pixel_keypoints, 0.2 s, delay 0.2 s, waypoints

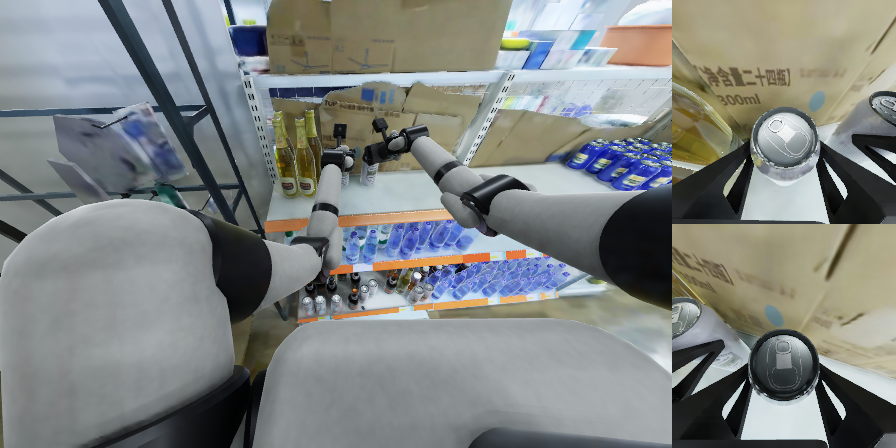R 141 -265 743, -34 -13 93, 91 -30 29, 65. L 21 -260 738, 13 -37 92, 99 10 -10, 65. Base. Camera 1266, 0 -70 -71

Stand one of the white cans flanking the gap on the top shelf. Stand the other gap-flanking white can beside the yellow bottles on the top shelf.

R554393507524407501546399510 L501405502518403501493401503 B500500500
